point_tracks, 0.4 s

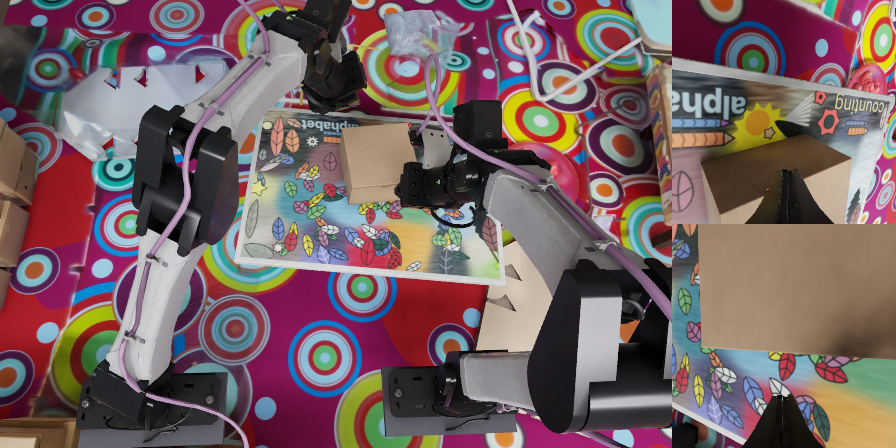R 110 -56 730, -45 1 89, 89 4 45, 0. L 33 -223 780, 45 9 89, 86 -30 -41, 0. Camera 944, 7 -37 -93
0: (450.4, 184.2, 0.623)
1: (396.6, 190.4, 0.726)
2: (406.4, 191.3, 0.735)
10: (322.4, 73.3, 0.674)
11: (359.2, 97.7, 0.776)
12: (349.5, 102.3, 0.784)

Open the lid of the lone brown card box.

0: (428.1, 192.0, 0.662)
1: (380.2, 204.6, 0.763)
2: (389.7, 205.5, 0.772)
10: (341.1, 89.4, 0.721)
11: (373.3, 110.8, 0.823)
12: (363.9, 115.0, 0.831)
